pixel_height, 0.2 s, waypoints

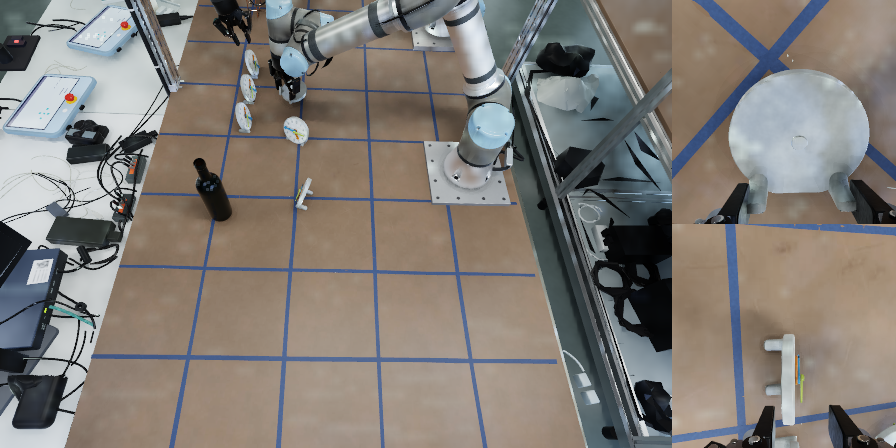R -294 876 1208, 27 96 -4, 96 -27 -1, 40. L -142 961 1050, -2 100 -4, 68 -1 -73, 70. Camera 1008, 3 88 48, 100 -4 0

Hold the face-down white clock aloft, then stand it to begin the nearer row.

R243041132500500500501 L285090058500500500460
